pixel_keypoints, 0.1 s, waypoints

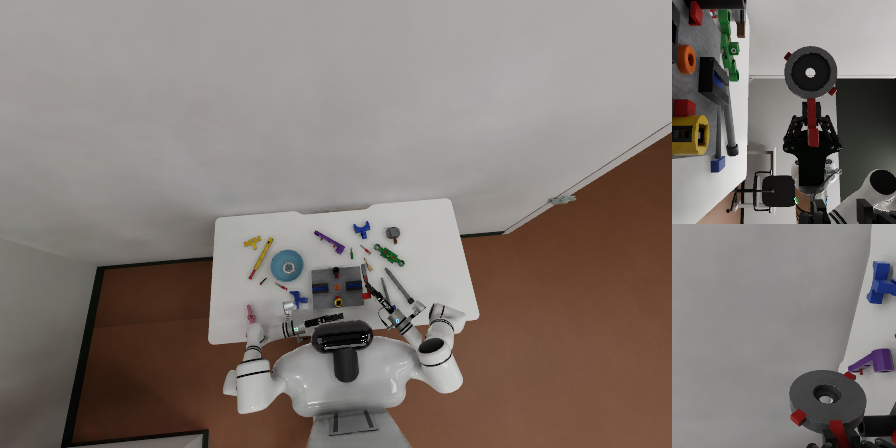R 132 254 1214, -65 -69 32, 8 36 93, 12. L 14 361 1167, 97 -21 7, -1 -36 -93, 30. Camera 1396, -1 -36 -93

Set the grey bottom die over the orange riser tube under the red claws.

R552628500531593502530594492 L474649501503637506504638496
